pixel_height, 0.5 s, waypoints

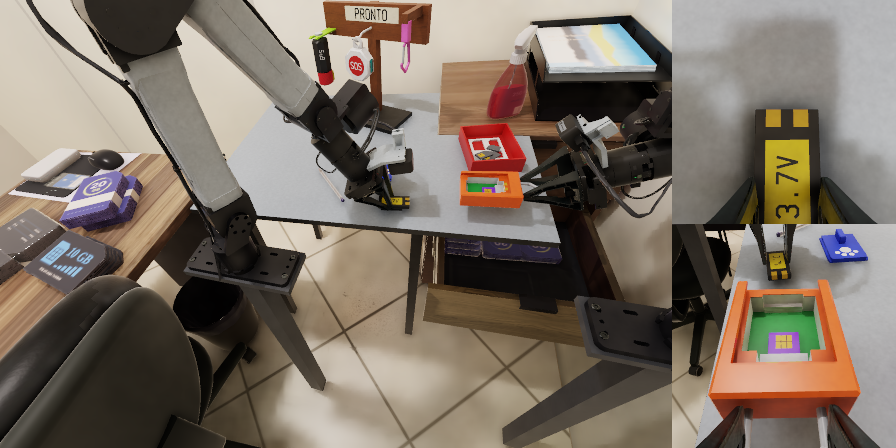R 284 383 399, -88 42 23, 26 1 97, 40. L 46 427 453, 56 82 -9, -16 0 -99, 30. Camera 438, -10 73 68, 99 14 0

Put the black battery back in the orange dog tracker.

R531187055500500500460 L387199010500500500493
